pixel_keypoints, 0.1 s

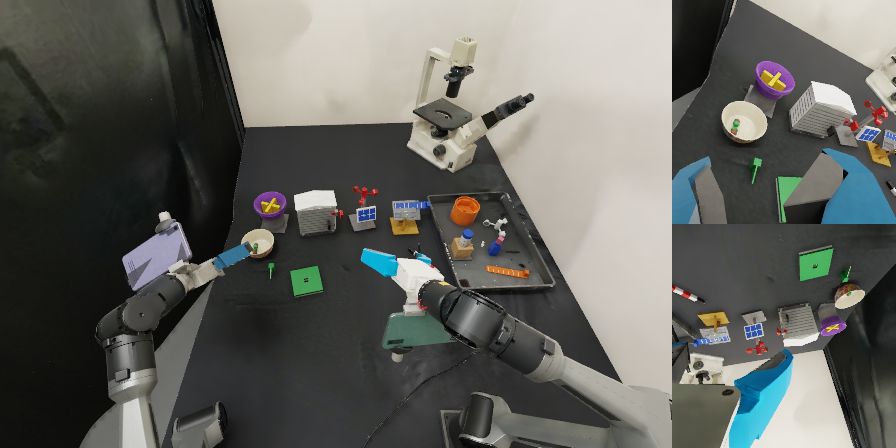R 122 72 710, -17 -14 98, -98 -11 -18, 113. L -256 53 738, 17 -35 92, 88 -37 -30, 126. Camera 858, -1 -66 -75

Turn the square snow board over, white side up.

R557571505566552507507549500 L362571500417516499367550501
